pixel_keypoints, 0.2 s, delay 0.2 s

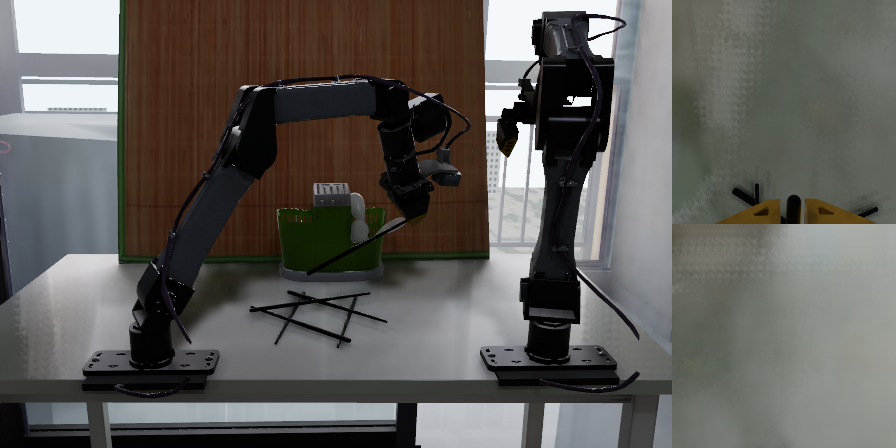R 372 -136 1234, -3 75 66, 100 1 2, 93. L 142 -12 1218, 24 83 50, 33 41 -85, 5. Camera 483, 0 -97 -26

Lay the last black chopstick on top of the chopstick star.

R713307500 L557450500561548484556542481
